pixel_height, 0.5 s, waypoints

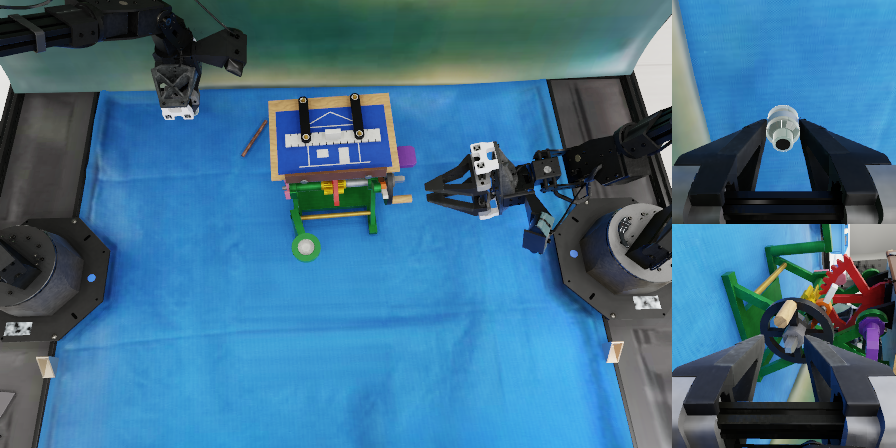R 159 671 310, -95 29 -8, -30 -95 11, 29. L -259 706 503, -3 100 -2, 7 -2 -100, 23. Camera 771, 0 93 36, 100 0 0

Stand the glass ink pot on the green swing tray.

R436193100500500500501 L191100071503500497488
